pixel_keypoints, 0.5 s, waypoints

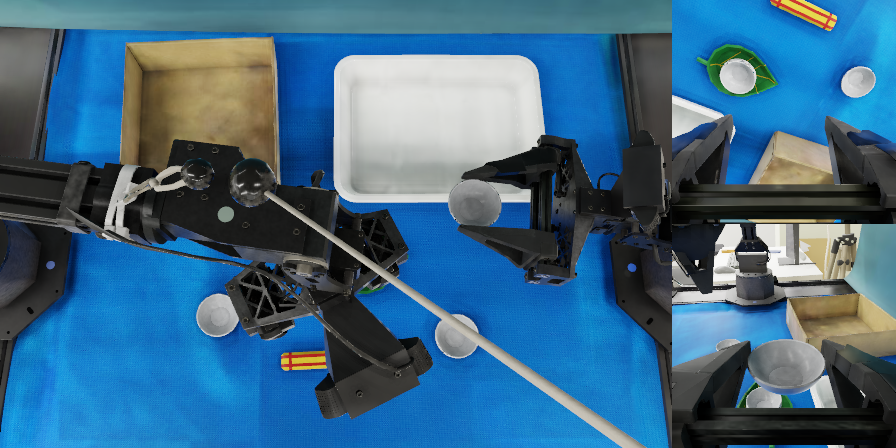R 146 -22 624, -99 -12 4, 13 -95 29, 53. L -14 61 582, 1 28 96, -90 42 -12, 69. Camera 798, 0 -28 -96

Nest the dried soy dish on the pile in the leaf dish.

R672501488555514491556470473 L505446488457516497551501484
